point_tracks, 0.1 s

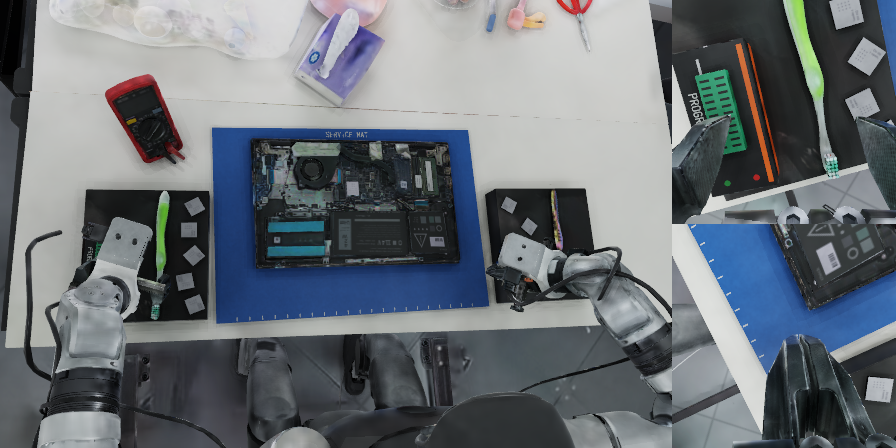R 245 74 815, -57 3 82, 36 -89 28, 0. L -277 66 722, -9 -18 98, 95 29 14, 78. Camera 858, 19 -20 -96
0: (564.9, 275.3, 0.717)
1: (491.6, 277.5, 0.813)
2: (495.1, 265.7, 0.818)
10: (105.0, 300.5, 0.605)
11: (170.0, 281.9, 0.729)
12: (98.9, 261.9, 0.715)

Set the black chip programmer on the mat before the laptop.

0: (568.2, 273.1, 0.715)
1: (494.7, 273.8, 0.811)
2: (498.6, 262.1, 0.817)
10: (92.3, 300.9, 0.605)
11: (158.3, 277.8, 0.729)
12: (84.0, 264.1, 0.714)
